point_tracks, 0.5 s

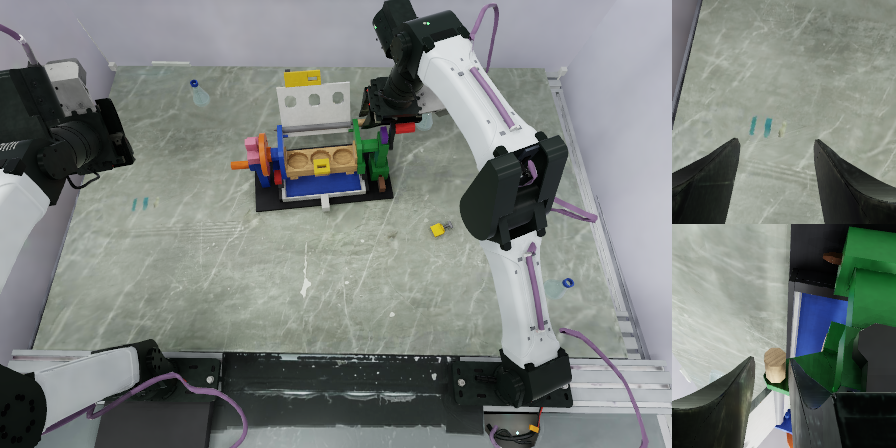R 64 -213 744, -12 17 98, 12 98 -15, 25. L -388 -126 634, -21 -40 89, 97 -21 14, 54. Camera 720, 0 -39 -92
0: (382.3, 87.2, 0.626)
1: (366.3, 108.5, 0.747)
2: (369.2, 129.1, 0.740)
10: (83.1, 169.7, 0.527)
11: (133.4, 147.2, 0.639)
12: (88.3, 155.2, 0.629)

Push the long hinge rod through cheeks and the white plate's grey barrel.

0: (408.5, 65.9, 0.563)
1: (381.8, 84.1, 0.681)
2: (385.2, 107.7, 0.680)
10: (146.7, 115.0, 0.624)
11: (168.3, 83.7, 0.712)
12: (137.9, 88.2, 0.703)
